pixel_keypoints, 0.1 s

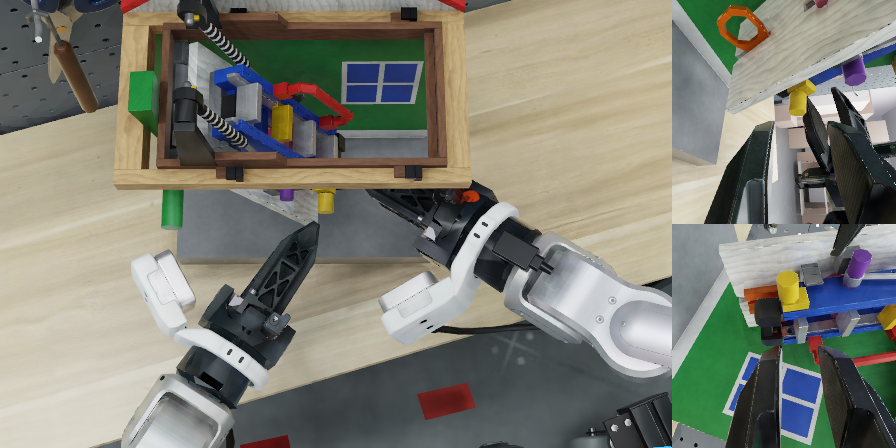R 25 -36 670, -78 -48 41, -32 -26 -91, 20. L -24 13 671, 51 -79 34, 22 -26 -94, 29. Camera 791, 0 -26 -96

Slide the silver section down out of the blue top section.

R670547498538439495525416501 L377731500474513497461539503
